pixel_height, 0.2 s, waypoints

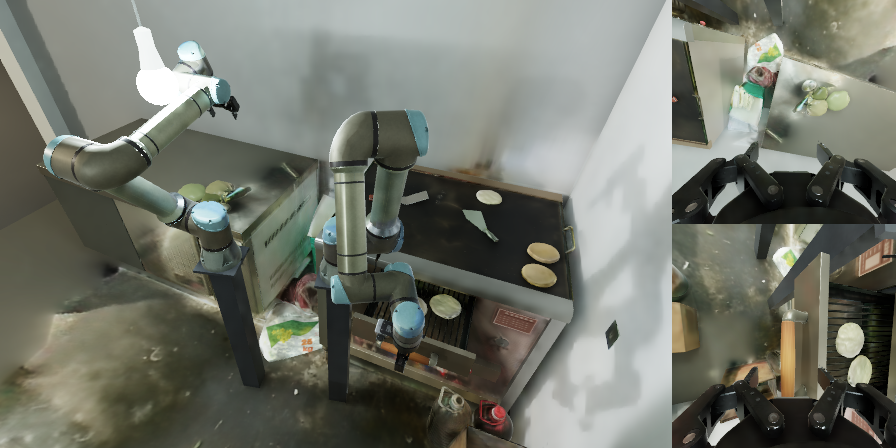R 216 999 631, 14 94 31, 37 -34 86, 88. L -440 553 1388, 8 88 47, -99 0 16, 87. Camera 1116, 0 62 78, 100 0 0

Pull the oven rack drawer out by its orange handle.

R405352106500500500463
